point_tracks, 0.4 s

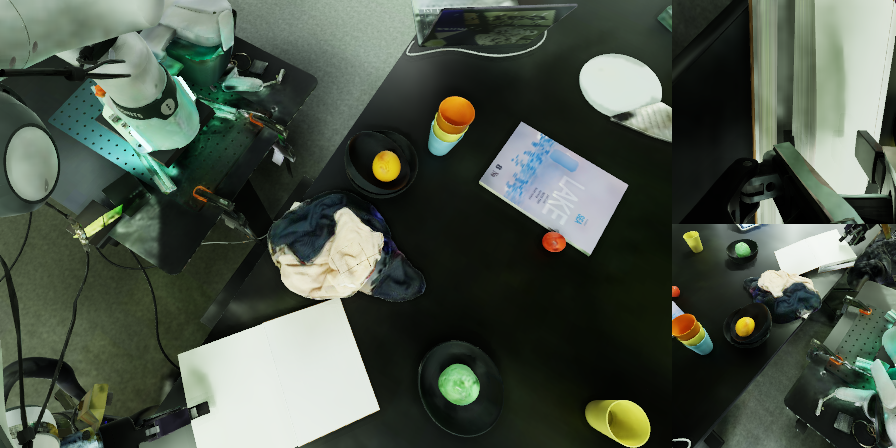R -262 354 704, 72 -6 70, 60 -45 -66, 50. Camera 835, 0 -30 -95
0: (128.7, 439.7, 0.621)
1: (192.0, 412.3, 0.727)
2: (205.1, 408.0, 0.681)

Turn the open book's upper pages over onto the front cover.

0: (130.5, 440.4, 0.610)
1: (194.7, 412.7, 0.716)
2: (208.3, 408.8, 0.670)
